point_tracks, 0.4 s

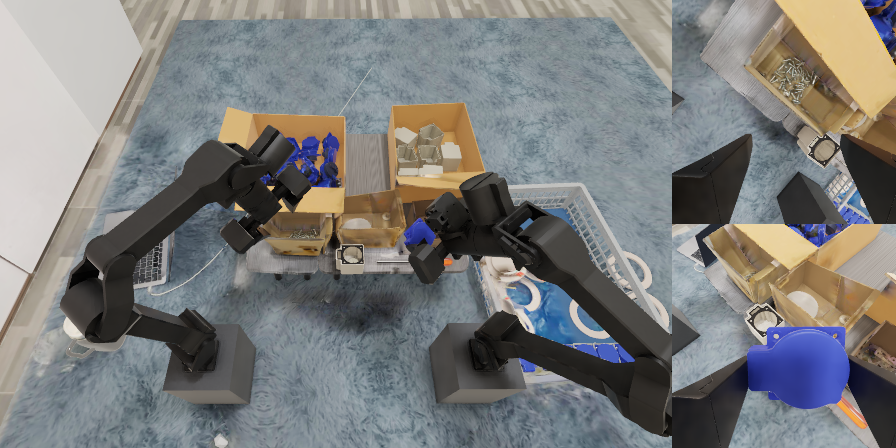R 166 28 710, -52 2 85, 68 -60 43, 59. L -117 -5 749, 18 32 93, 70 -70 10, 63. Camera 822, 0 -55 -84
0: (472.7, 239.0, 0.607)
1: (409.0, 250.9, 0.693)
2: (432.3, 225.9, 0.727)
10: (256.4, 199.1, 0.637)
11: (293.3, 207.4, 0.753)
12: (264.4, 235.6, 0.745)

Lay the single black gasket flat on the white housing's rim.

0: (463.5, 235.7, 0.608)
1: (404.2, 248.7, 0.697)
2: (426.1, 229.8, 0.728)
10: (245.3, 199.8, 0.632)
11: (284.3, 207.2, 0.748)
12: (252.9, 232.7, 0.744)
